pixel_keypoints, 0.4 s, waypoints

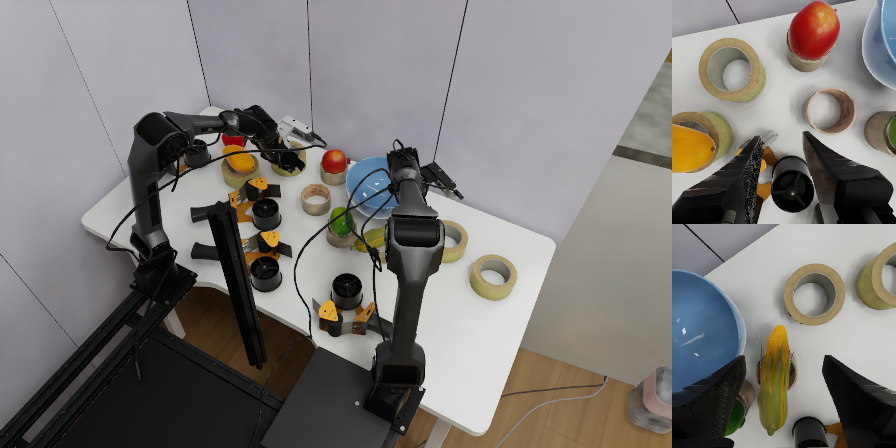R 190 -34 1298, 22 44 87, 48 72 -49, 82. L -140 -163 1427, 17 33 93, 82 47 -32, 44. Camera 1144, 1 -63 -77

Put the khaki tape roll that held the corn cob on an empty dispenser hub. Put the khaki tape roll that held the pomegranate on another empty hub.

R603449496591464498619509496 L437349549457392544436378545
